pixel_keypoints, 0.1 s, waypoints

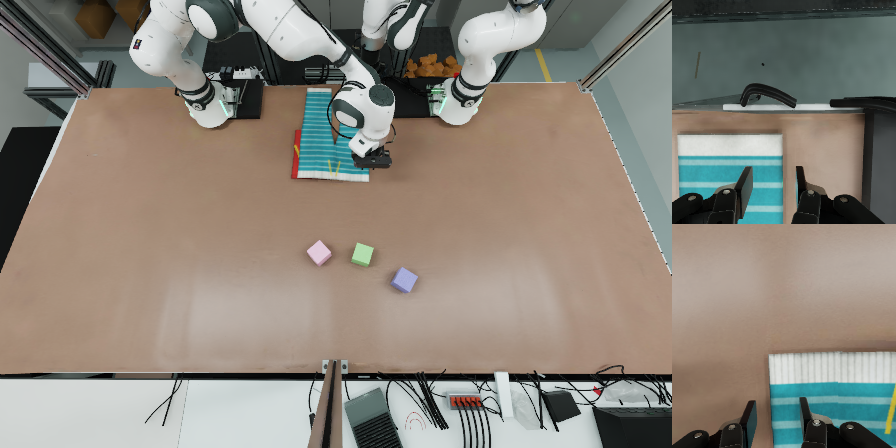R 125 -226 1013, 1 33 94, -100 -3 2, 40. L 137 -630 1150, 1 31 95, 100 1 -2, 40. Camera 937, -2 -33 -94

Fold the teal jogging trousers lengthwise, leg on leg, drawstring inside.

R535393516540420514523419514 L533261519537297516522297517
